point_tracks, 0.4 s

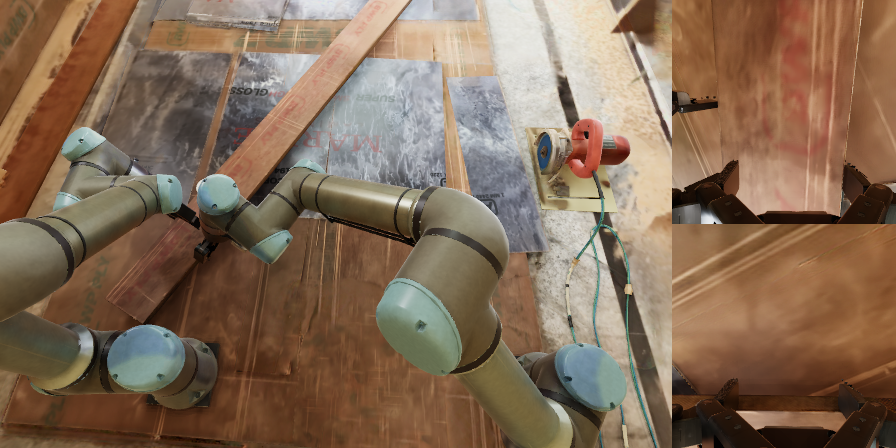R -297 46 1039, -27 33 90, -51 75 -43, 87. L -374 -7 1050, 43 49 76, -79 -20 57, 88. Camera 992, -1 -47 -88
0: (218.6, 226.6, 0.930)
1: (231.3, 226.2, 1.062)
2: (204.6, 259.0, 1.016)
10: (153.3, 196.0, 0.958)
11: (177.2, 217.4, 1.081)
12: (202.1, 225.7, 1.019)

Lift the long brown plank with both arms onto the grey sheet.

0: (214.0, 223.8, 0.930)
1: (226.9, 223.4, 1.061)
2: (199.9, 256.1, 1.016)
10: (150.9, 194.5, 0.961)
11: (175.5, 216.0, 1.083)
12: (199.7, 224.4, 1.020)
